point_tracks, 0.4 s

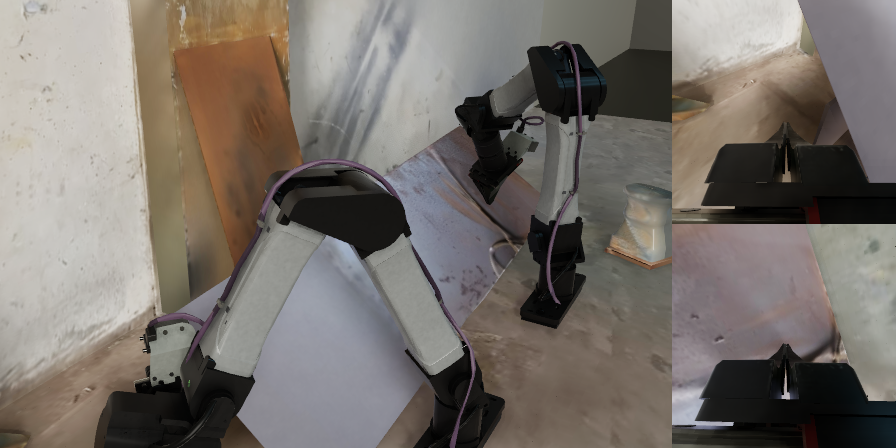R 354 -60 1555, 37 55 75, 59 48 -64, 0. L -228 243 918, -41 -20 89, 91 -17 38, 0. Camera 631, -1 -92 -39
0: (480.2, 165.2, 1.465)
1: (487.8, 195.6, 1.561)
2: (494.3, 199.6, 1.548)
10: (185.9, 447.7, 0.811)
11: (174.6, 402.0, 0.922)
12: (159.7, 406.0, 0.914)

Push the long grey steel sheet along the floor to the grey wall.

0: (462.7, 162.8, 1.485)
1: (474.7, 193.6, 1.577)
2: (479.6, 198.4, 1.563)
10: (197.8, 439.6, 0.831)
11: (191.2, 393.5, 0.944)
12: (176.8, 397.5, 0.938)
